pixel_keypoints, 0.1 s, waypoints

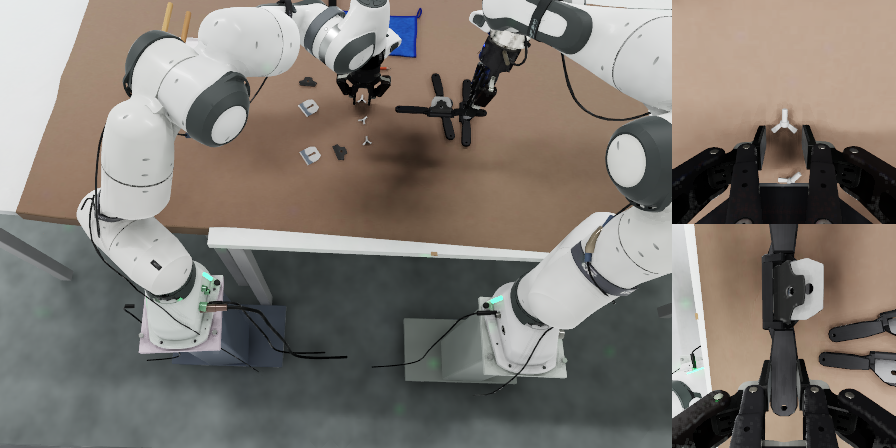R 312 -266 1142, -25 69 68, 11 -68 73, 24. L 69 -330 1317, 0 38 93, 100 7 -2, 36. Camera 1114, 1 -37 -93

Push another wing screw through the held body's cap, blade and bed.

R658258500635332507634325492 L528273503537317503513315503
